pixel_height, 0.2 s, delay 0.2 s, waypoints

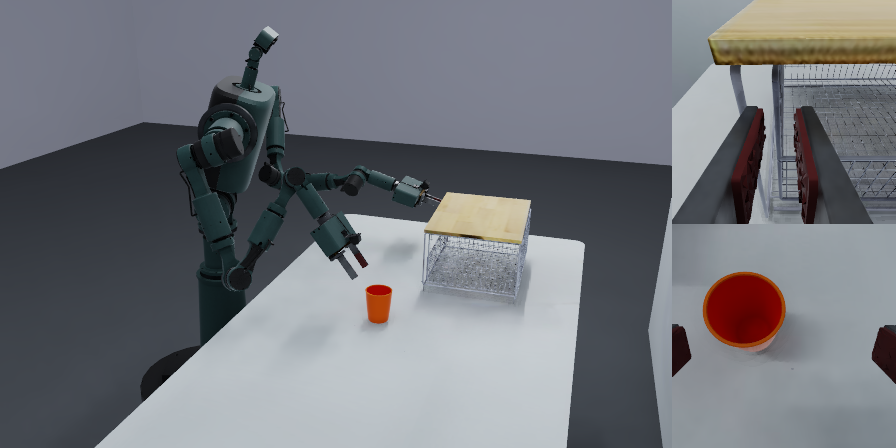R 55 705 1604, 56 78 -26, -31 -9 -95, 85. L 334 699 2104, 91 28 -30, -32 1 -95, 12. Base. Camera 855, 0 34 94, 100 0 0

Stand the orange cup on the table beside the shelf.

R358268150501499500501 L422198168500501501556 B500500501
